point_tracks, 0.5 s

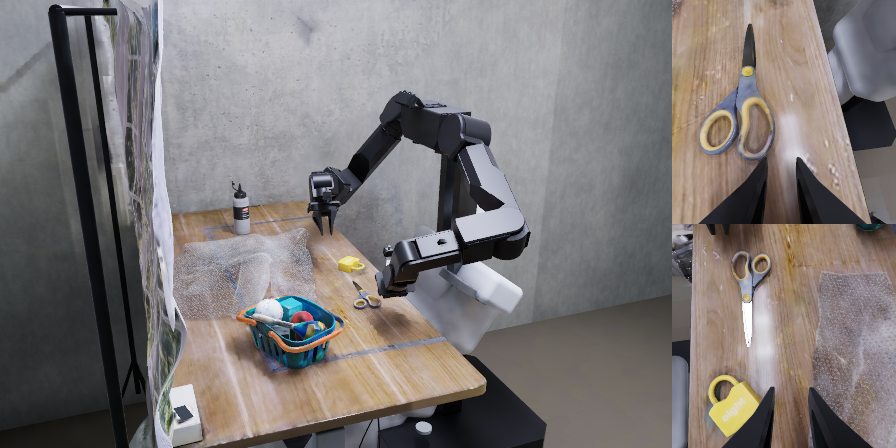R -30 25 1896, 12 95 -30, -98 7 -17, 26. L 149 197 1700, -15 45 88, 98 -8 21, 22. Camera 824, 0 -94 -34
0: (322.5, 196.6, 1.932)
1: (333.7, 231.2, 1.900)
2: (319.5, 232.2, 1.892)
10: (398.2, 277.5, 1.594)
11: (395.1, 292.4, 1.704)
12: (381.0, 293.9, 1.695)

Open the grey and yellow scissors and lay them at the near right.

0: (322.5, 196.6, 1.932)
1: (333.8, 231.2, 1.900)
2: (319.5, 232.2, 1.892)
10: (392.1, 283.2, 1.629)
11: (388.0, 296.4, 1.740)
12: (374.3, 298.2, 1.730)
